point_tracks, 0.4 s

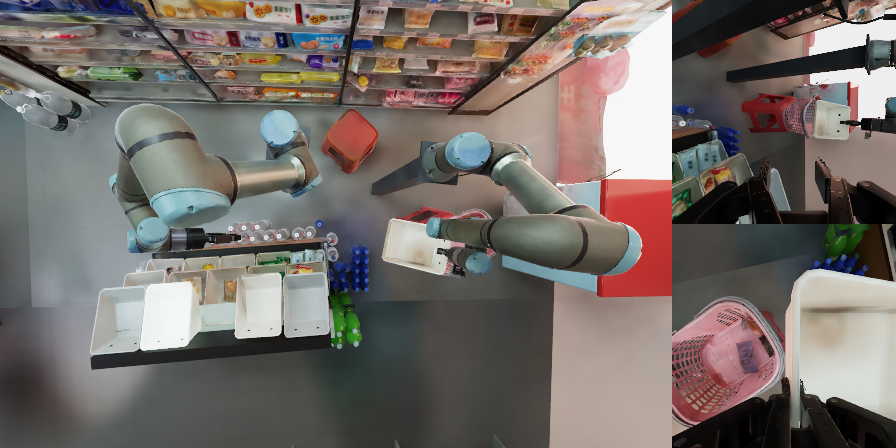R 501 126 1232, 0 -3 100, -98 -20 0, 7. L -379 51 1012, 78 -1 62, 62 4 -78, 48. Camera 940, 6 3 -100
0: (456.1, 255.0, 1.112)
1: (447.4, 251.9, 1.232)
2: (441.6, 250.7, 1.232)
10: (201.4, 238.6, 0.938)
11: (239.2, 238.1, 0.986)
12: (233.3, 236.6, 1.039)

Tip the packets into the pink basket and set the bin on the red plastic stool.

0: (425.2, 254.9, 1.124)
1: (415.9, 251.6, 1.244)
2: (412.4, 249.3, 1.242)
10: (201.5, 238.7, 0.938)
11: (239.2, 238.1, 0.986)
12: (233.3, 236.6, 1.039)
